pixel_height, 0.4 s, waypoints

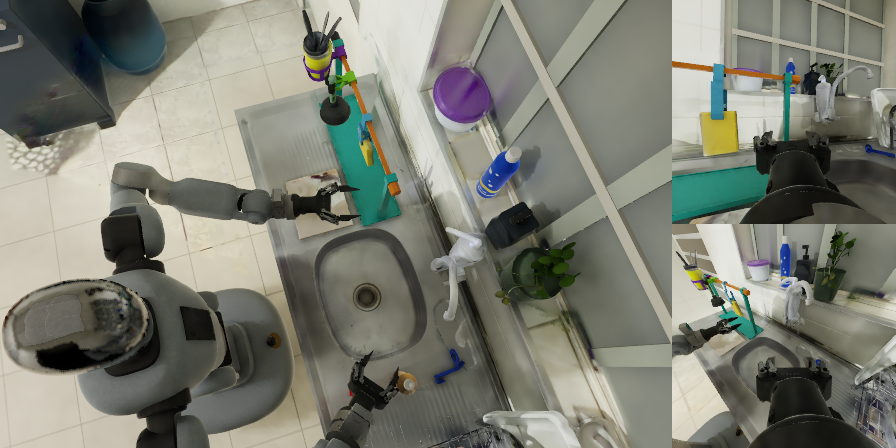R 109 1139 9, 42 64 64, 84 -1 -55, 65. L 60 1283 450, 100 -9 2, 2 -3 -100, 79. Camera 1444, 0 96 29, 100 0 0

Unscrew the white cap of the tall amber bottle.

R384361305500500500501 L367252160501532504499
